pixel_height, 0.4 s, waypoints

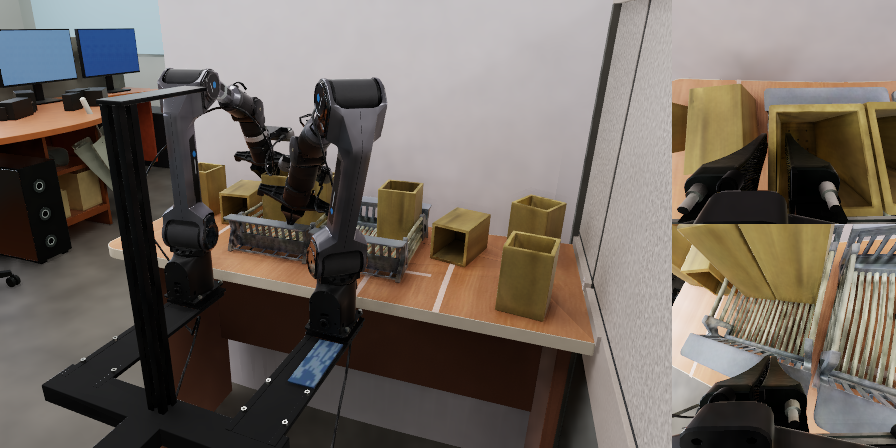R -99 415 1099, -19 85 50, 96 27 -9, 0. L -169 384 1318, 17 90 41, 93 -1 -37, 22. Camera 515, 0 36 93, 100 0 0

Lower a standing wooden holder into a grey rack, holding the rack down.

R297203145496501497500 L269152205502500500501
